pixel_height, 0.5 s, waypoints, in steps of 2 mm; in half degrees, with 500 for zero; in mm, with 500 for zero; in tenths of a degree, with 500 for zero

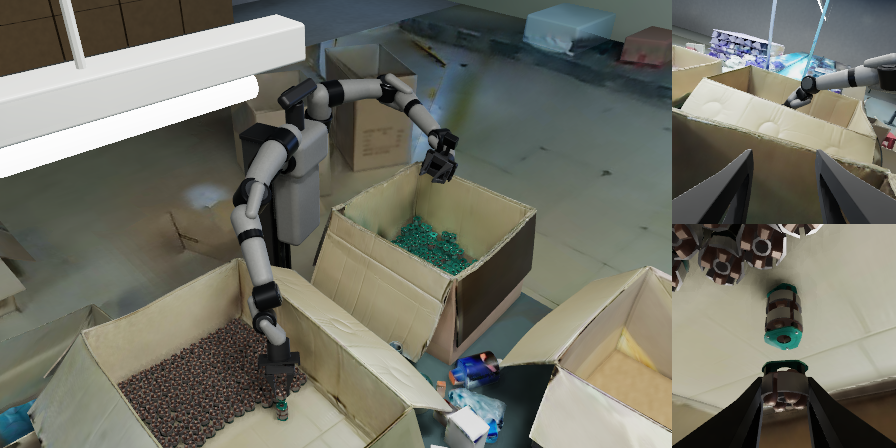R -136 1176 978, 5 90 -44, 99 0 11, 27. L 271 867 1519, -53 -5 -84, -81 -26 53, 39. Base. Camera 2072, 0 56 83, 100 0 0

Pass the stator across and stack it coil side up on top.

R280395444500500500495 L428176603500500500501 B500500500
